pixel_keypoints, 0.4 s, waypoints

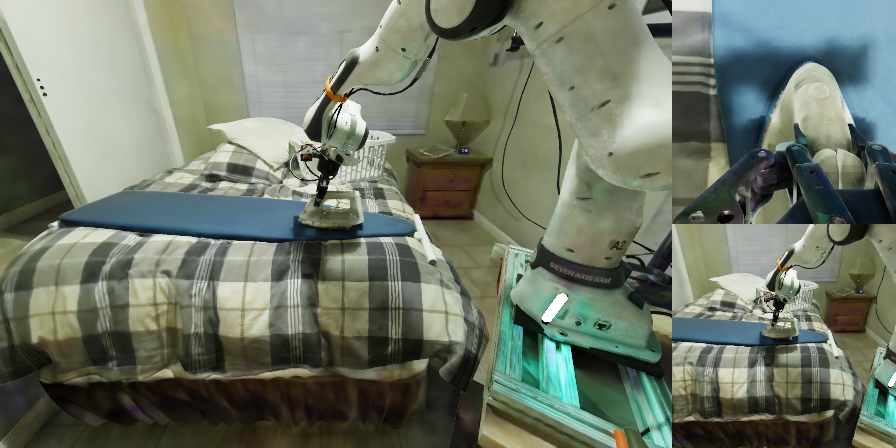R -68 -81 948, -31 84 44, -4 -48 88, 32. Camera 493, 1 -89 -46

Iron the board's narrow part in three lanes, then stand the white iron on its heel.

R465420486455468499457465469
